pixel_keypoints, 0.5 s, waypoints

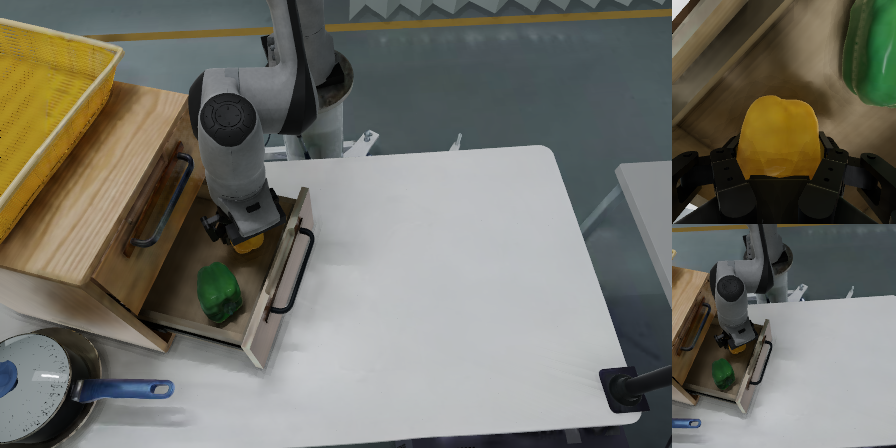R -173 12 880, -12 44 89, -86 41 -32, 58. Camera 884, -2 -48 -88

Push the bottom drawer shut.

R405450465432484474385517465
